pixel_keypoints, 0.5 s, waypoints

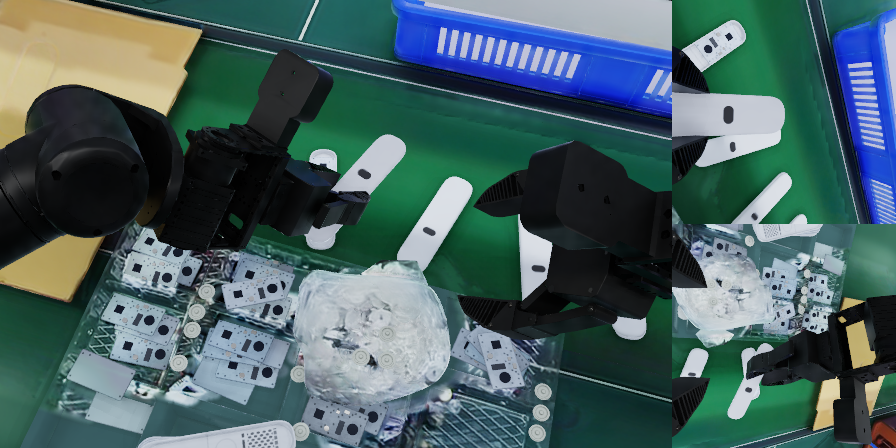R 113 25 582, -56 7 82, 22 -95 23, 72. L 8 -34 786, 51 -1 86, 74 52 -43, 36. Camera 762, 0 -52 -85

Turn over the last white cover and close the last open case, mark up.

R778593464632683468654506472 L491430550539447566502433550
